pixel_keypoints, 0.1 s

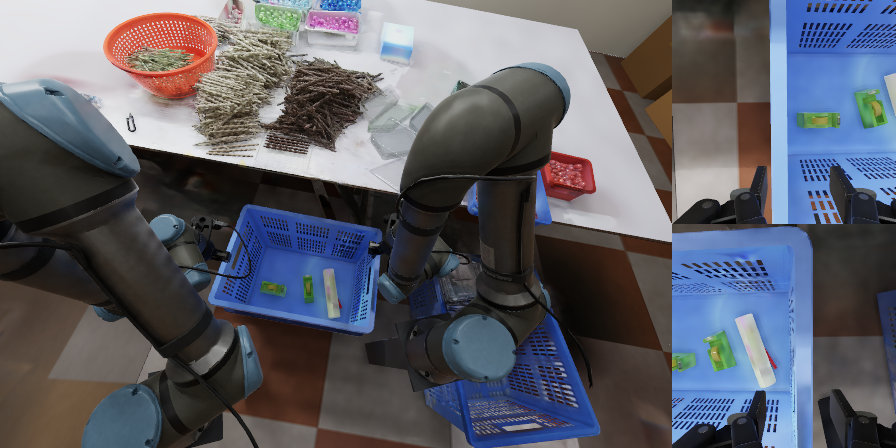R 165 122 958, -15 43 89, 97 21 6, 53. L -405 118 903, 0 33 94, 99 16 -6, 52. Camera 739, 9 -44 -89

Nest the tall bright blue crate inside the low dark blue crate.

done
